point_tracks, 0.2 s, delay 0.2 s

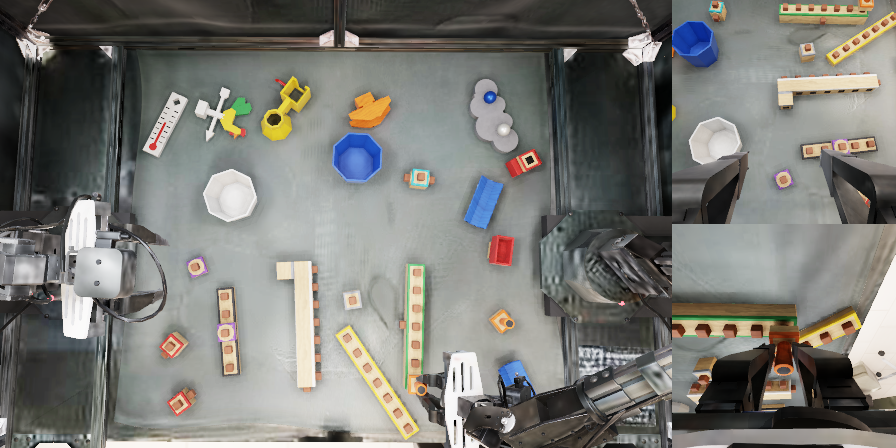R 147 276 766, -35 8 93, -3 99 -10, 15. L -229 56 590, 57 9 82, -1 100 -10, 55. Camera 864, 1 -10 -100
0: (467.1, 408.9, 0.654)
1: (423.3, 377.0, 0.768)
2: (423.2, 398.5, 0.765)
10: (61.1, 266.3, 0.492)
11: (157.8, 296.5, 0.586)
12: (160.7, 238.6, 0.594)

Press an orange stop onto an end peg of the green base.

0: (466.8, 406.7, 0.659)
1: (423.4, 379.9, 0.772)
2: (423.3, 392.0, 0.770)
10: (60.9, 266.4, 0.492)
11: (157.6, 296.8, 0.587)
12: (160.6, 238.6, 0.594)
